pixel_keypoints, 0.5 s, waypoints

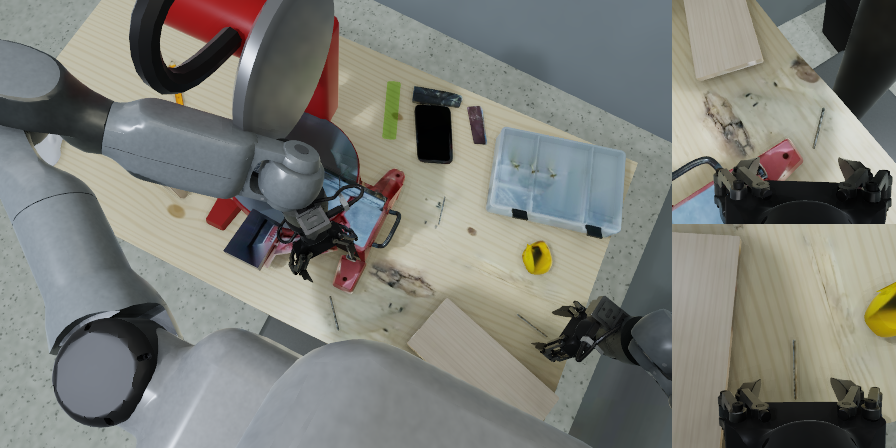R 428 215 964, -17 16 97, 62 -75 23, 81. L -8 87 919, 23 57 79, -87 49 -10, 89. Camera 1022, 0 -28 -96

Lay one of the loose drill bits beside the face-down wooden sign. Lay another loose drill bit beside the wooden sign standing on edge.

R747662500693688499721625501 L488557513468616514522596510
